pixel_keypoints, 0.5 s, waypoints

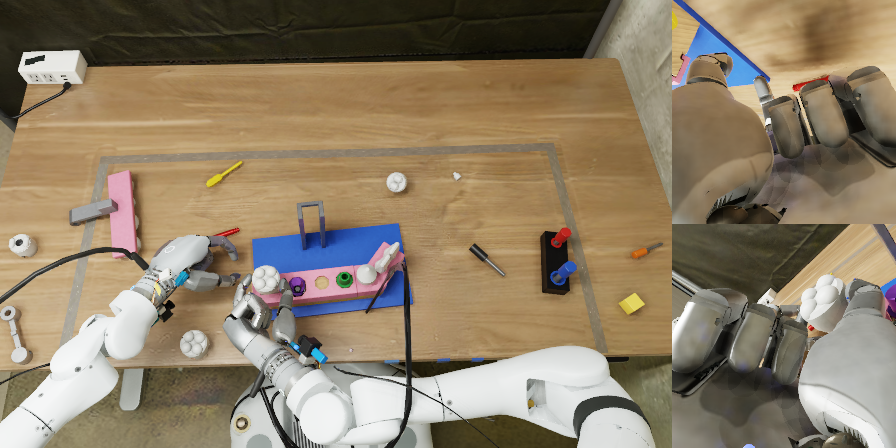R -123 101 959, 13 -90 41, 99 13 -4, 46, tips -68 -137 229, -65 -196 230, -31 -146 129, -10 -149 126, 9 -156 117. L -199 85 1058, 53 33 78, -19 -85 49, 28, tips -51 146 218, -50 184 219, -20 149 122, 1 151 118, 20 157 110. Camera 1036, 0 -42 -91

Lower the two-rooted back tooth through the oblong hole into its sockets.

R419686507426585506437587507t500500500i500500500r500500500 L354538501398546502401583499t500501500i501498500
